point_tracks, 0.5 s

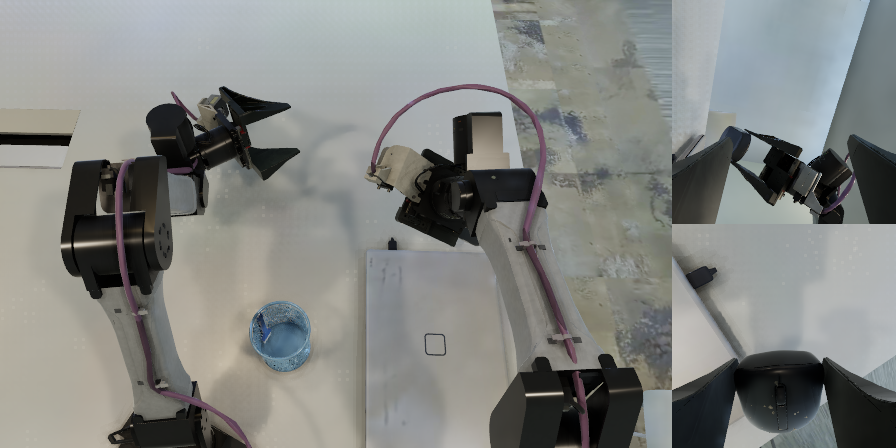R 165 -24 797, -26 -2 97, 40 -91 8, 63. L -83 -157 830, 84 -45 29, -12 -69 -72, 86. Camera 807, 0 -48 -88
0: (479.7, 208.5, 0.681)
1: (429.5, 232.9, 0.793)
2: (449.2, 185.5, 0.800)
10: (220.1, 159.6, 0.795)
11: (279.4, 102.1, 0.792)
12: (291.7, 154.8, 0.868)

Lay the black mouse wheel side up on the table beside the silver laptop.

0: (455.1, 194.8, 0.695)
1: (438.8, 222.8, 0.810)
2: (439.0, 197.4, 0.817)
10: (218.3, 157.5, 0.795)
11: (276.3, 98.7, 0.793)
12: (289.1, 151.5, 0.870)
